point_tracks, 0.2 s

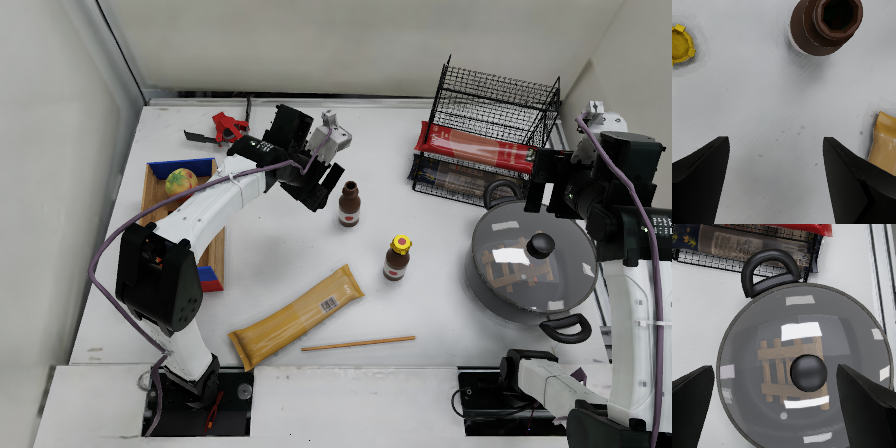R 369 -53 769, 9 -38 92, 99 8 -6, 79. L -49 -66 949, 41 5 91, 70 62 -36, 62. Camera 951, 1 -49 -87
0: (584.4, 219.0, 0.659)
1: (525.1, 190.1, 0.772)
2: (585.5, 194.7, 0.766)
10: (282.2, 184.6, 0.840)
11: (326.0, 204.0, 0.935)
12: (299.1, 180.7, 0.964)

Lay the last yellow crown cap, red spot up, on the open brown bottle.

0: (584.2, 219.1, 0.659)
1: (524.8, 190.1, 0.773)
2: (585.5, 194.7, 0.766)
10: (281.0, 176.4, 0.883)
11: (321.0, 191.3, 0.984)
12: (291.0, 173.0, 1.008)
